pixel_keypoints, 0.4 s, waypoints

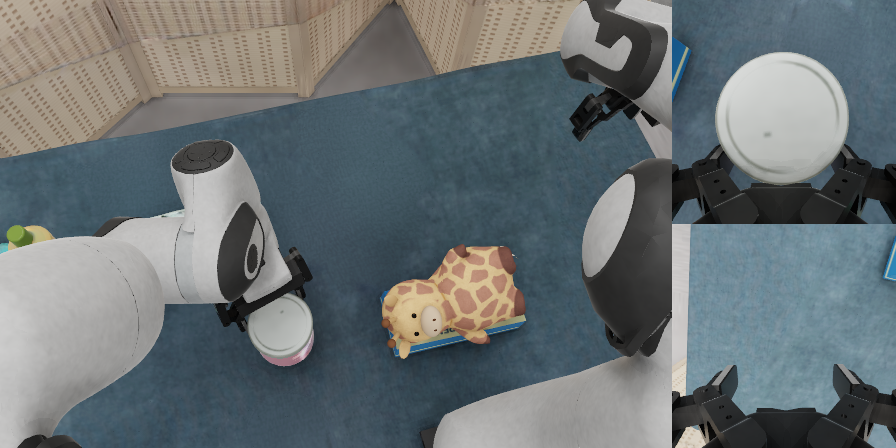R 408 -153 941, 0 39 92, -91 39 -17, 85. L -95 130 930, 16 63 76, -86 46 -21, 81. Camera 1012, 0 -39 -92

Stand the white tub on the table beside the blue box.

R802276500795331500738368500 L425551506428637509463607499
